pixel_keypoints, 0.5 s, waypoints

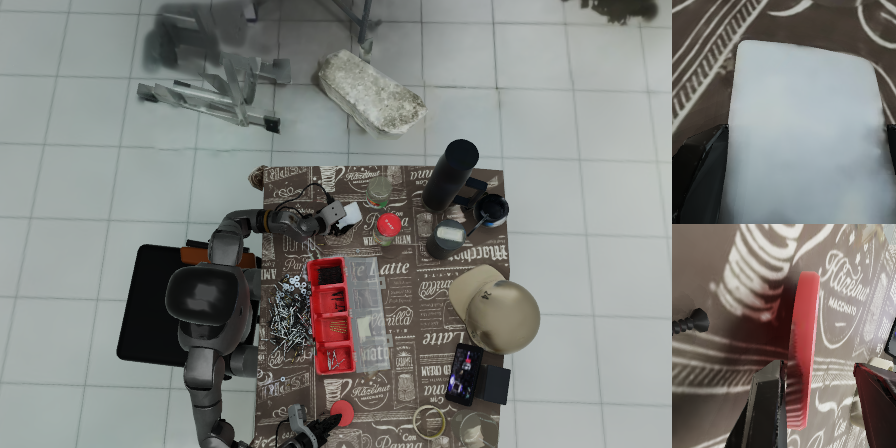R 0 507 1358, 71 -31 63, 44 -49 -75, 26. L 28 -21 1519, 70 -23 68, 49 84 -22, 58. Camera 1476, -1 -25 -97

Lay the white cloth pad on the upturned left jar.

R460836496489801503500792491 L479500488514501491503473489
